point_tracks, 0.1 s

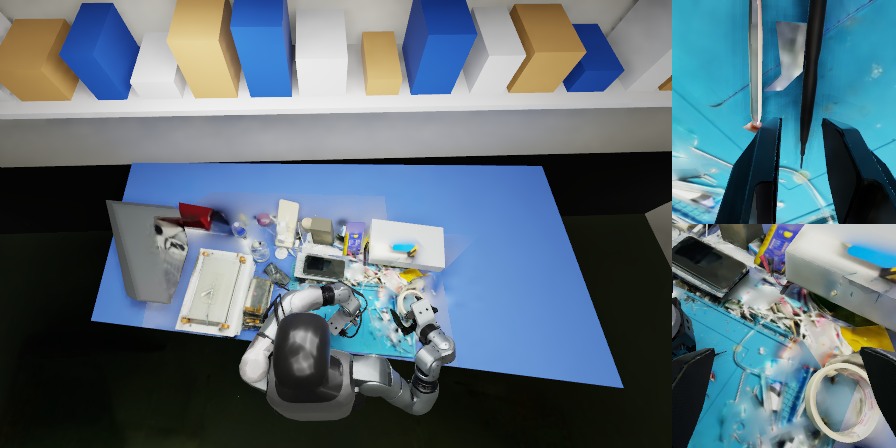R 207 243 940, -39 -44 81, 90 -36 23, 82. L 43 313 1097, -1 42 91, -71 -64 29, 22. Camera 1157, 2 -41 -91
0: (430.8, 334.4, 0.843)
1: (390.7, 312.7, 0.928)
2: (419.8, 298.3, 0.952)
10: (350.0, 308.1, 0.988)
11: (344.1, 309.8, 1.103)
12: (352.7, 318.5, 1.091)

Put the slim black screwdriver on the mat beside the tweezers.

10: (349.1, 308.3, 1.001)
11: (343.0, 309.7, 1.116)
12: (351.6, 318.4, 1.105)
